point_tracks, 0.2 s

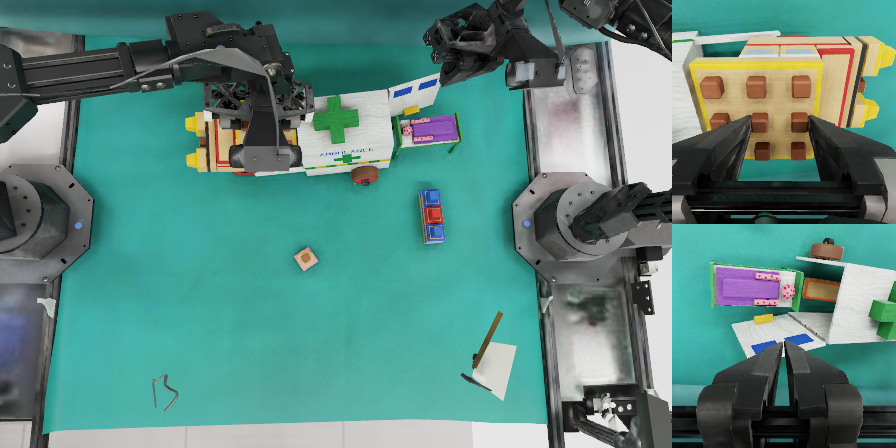R 169 -218 682, -32 37 87, -90 17 -40, 0. L -124 -157 712, -22 19 96, -97 4 -24, 45. Camera 826, 5 -18 -98
0: (499.2, 16.9, 0.577)
1: (454.1, 78.2, 0.686)
2: (443.4, 78.7, 0.678)
10: (262.0, 87.2, 0.598)
11: (235.4, 123.3, 0.705)
12: (277.5, 123.8, 0.720)

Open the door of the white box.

0: (499.3, 17.0, 0.577)
1: (454.1, 78.3, 0.686)
2: (443.4, 78.8, 0.678)
10: (273.0, 84.3, 0.593)
11: (261.5, 120.2, 0.707)
12: (274.4, 120.2, 0.711)
